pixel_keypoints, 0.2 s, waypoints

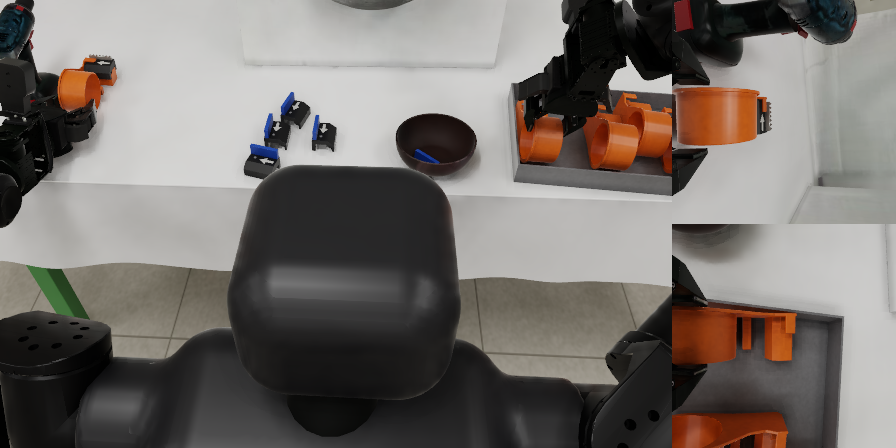R 340 -161 969, -2 34 94, 99 10 -2, 47. L -475 -217 1096, 7 -58 81, 99 11 -1, 56. Camera 685, -2 -68 -74

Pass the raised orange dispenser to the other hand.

R743265476706331479720333480 L212370499264328500220322500
